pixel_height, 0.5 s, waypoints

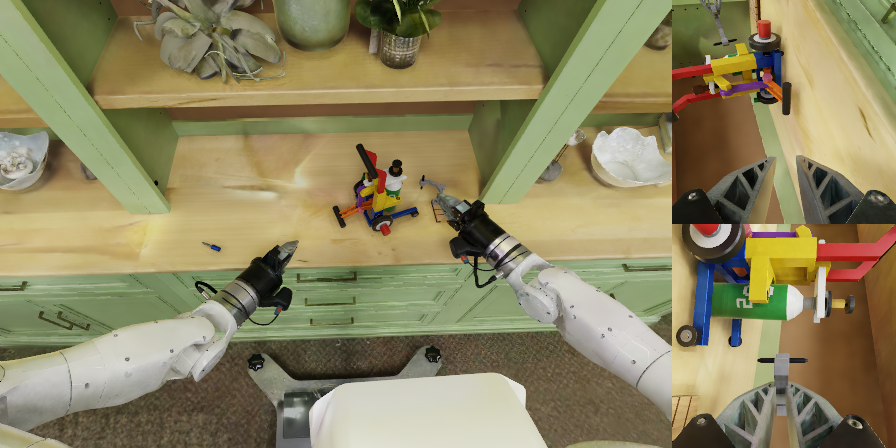R 252 708 478, -57 9 81, -8 -100 6, 8. L -98 737 367, 53 29 80, -31 94 -13, 15. Camera 809, 0 87 50, 100 0 0

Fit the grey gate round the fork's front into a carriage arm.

R424181111507501508492 L291251069488490476501
